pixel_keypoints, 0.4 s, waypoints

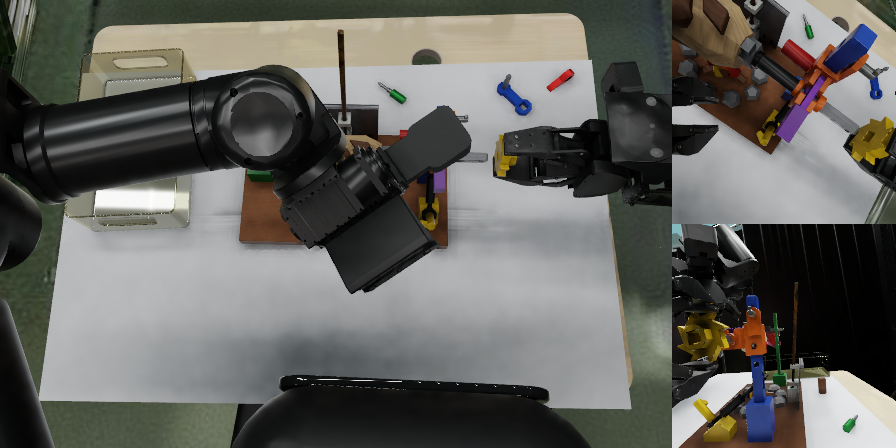R 205 -82 702, -100 -4 7, 5 36 93, 45. L 49 -8 715, 25 6 97, 53 82 -19, 20. Camera 821, -6 -29 -96

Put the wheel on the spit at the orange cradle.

R765403507665396537662407476 L519478500550513500530469501
